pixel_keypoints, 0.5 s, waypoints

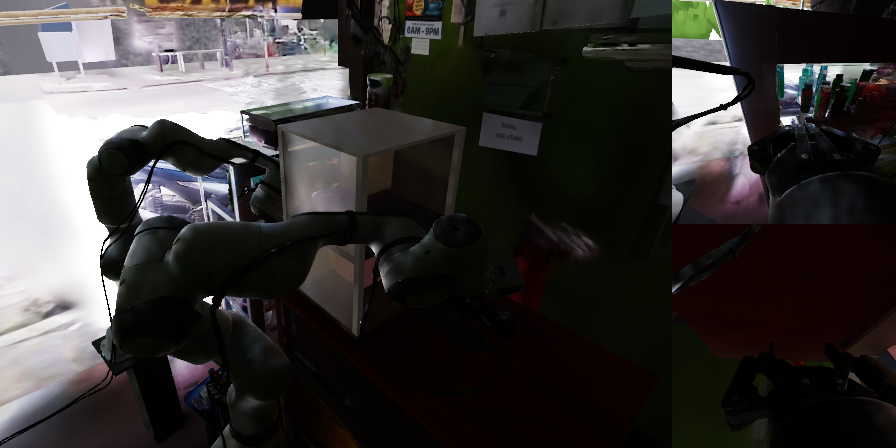R 299 214 847, 35 60 72, -71 -33 62, 87. L -256 -80 1452, -46 -21 86, 88 -22 42, 0. Camera 677, 0 -89 -46

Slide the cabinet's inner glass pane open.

L438462511432455513424458511
